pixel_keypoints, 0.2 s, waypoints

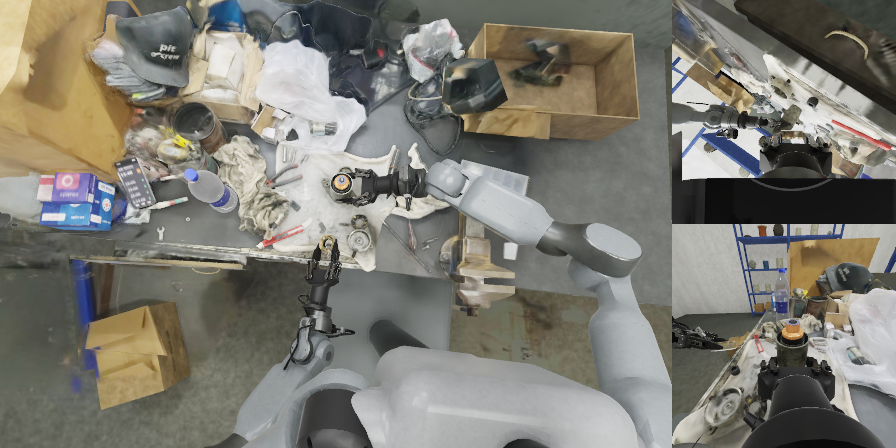R 8 -100 1012, -87 4 49, 5 -99 16, 63. L -22 54 964, 16 -91 38, -83 8 55, 51. Camera 1065, 0 -17 -99

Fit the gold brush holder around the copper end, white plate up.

R541443500502468501503430499 L481582475489519462495517475
